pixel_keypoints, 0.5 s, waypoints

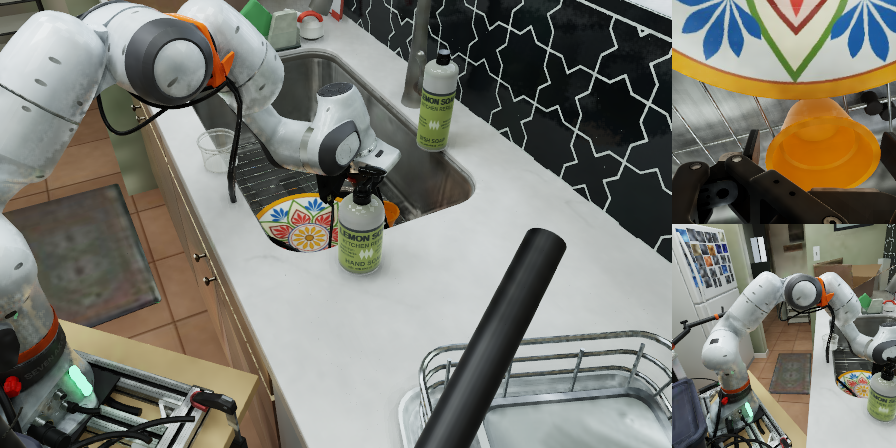R 105 -18 1247, 31 69 66, -10 -66 74, 88. Camera 884, 0 -74 -67

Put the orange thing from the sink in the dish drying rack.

R532430500548502514544475487
